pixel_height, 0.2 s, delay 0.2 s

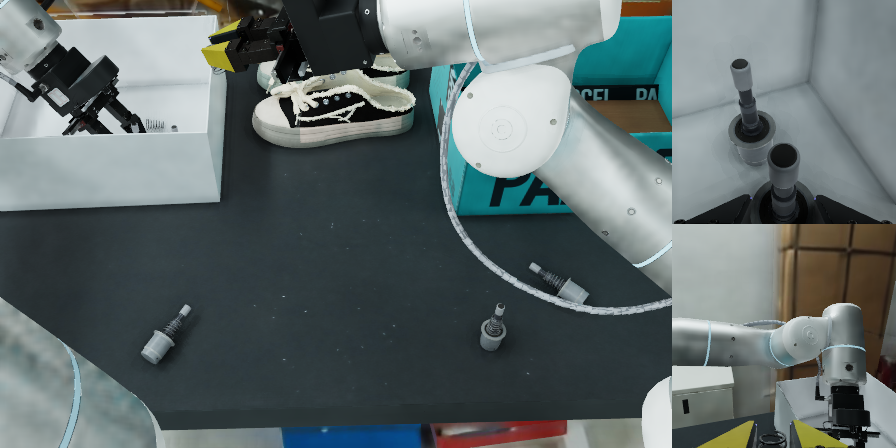R -119 444 621, -92 34 21, 23 0 97, 15. L -304 770 821, 61 77 -20, -31 0 -95, 31. Camera 813, 0 75 66, 100 -1 0

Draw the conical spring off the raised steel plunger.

R218051369500500500496 L138153036500500500469
